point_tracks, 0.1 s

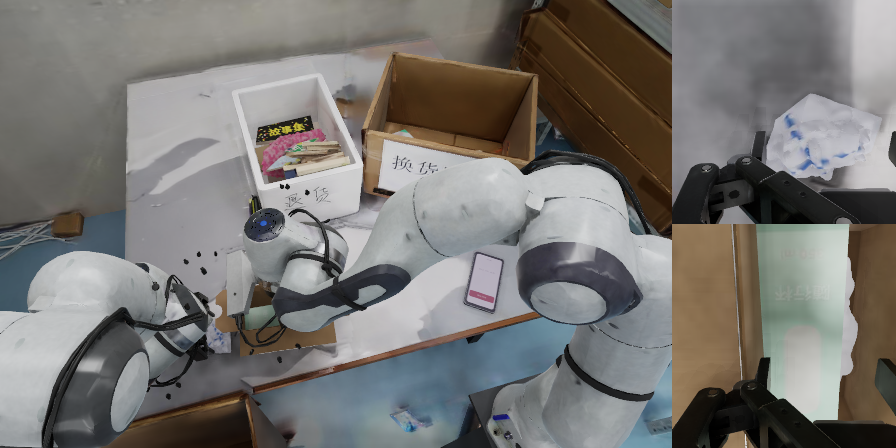R -114 187 969, 1 55 83, -14 -82 55, 76. L -308 272 1035, 16 52 84, -15 -83 54, 88. Camera 1032, 0 -55 -84
0: (280.6, 282.5, 0.869)
1: (288.3, 325.3, 0.943)
2: (285.0, 286.5, 0.995)
10: (188.7, 318.3, 0.935)
11: (211.3, 313.8, 1.065)
12: (210.6, 356.4, 1.006)

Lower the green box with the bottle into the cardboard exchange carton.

0: (280.1, 282.5, 0.868)
1: (288.0, 328.0, 0.938)
2: (284.3, 284.2, 0.998)
10: (189.1, 318.0, 0.938)
11: (211.1, 313.8, 1.068)
12: (210.4, 356.4, 1.009)
